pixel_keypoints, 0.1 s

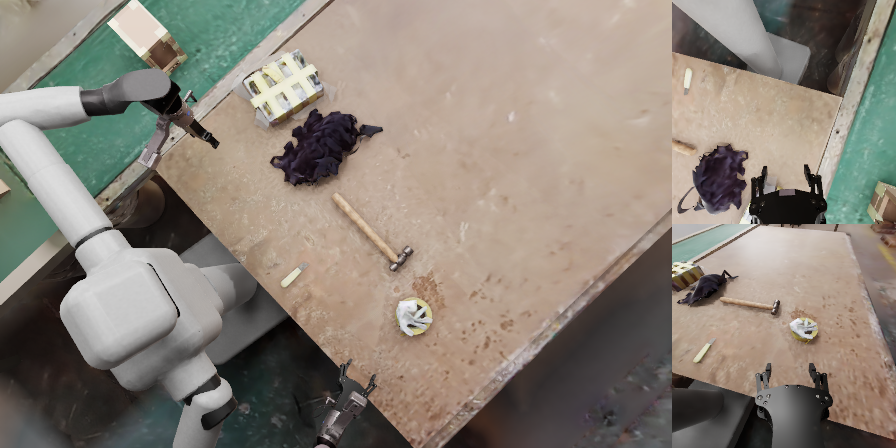R 68 408 1266, 44 -64 63, 84 54 -5, 71. L -375 -241 1300, 10 22 97, -86 -47 19, 69. Camera 1449, 0 -6 -100

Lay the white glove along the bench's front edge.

L339336480342344480370372487
